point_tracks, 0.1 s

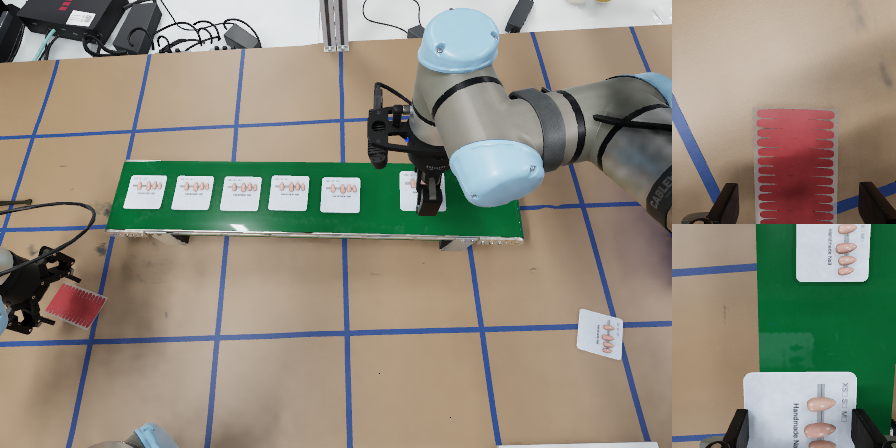R 142 -57 716, 5 40 92, 5 -92 40, 72. L -509 142 809, 6 41 91, 34 -87 37, 79. Camera 811, -5 -40 -91
0: (433.3, 149.2, 0.606)
1: (422.7, 214.9, 0.698)
2: (420.9, 165.8, 0.734)
10: (16.1, 281.7, 0.699)
11: (77.8, 275.9, 0.827)
12: (47.4, 325.4, 0.791)

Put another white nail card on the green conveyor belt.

0: (415.2, 153.5, 0.651)
1: (407.6, 212.1, 0.745)
2: (406.7, 170.9, 0.778)
10: (16.2, 281.8, 0.699)
11: (77.8, 275.9, 0.827)
12: (47.5, 325.4, 0.791)
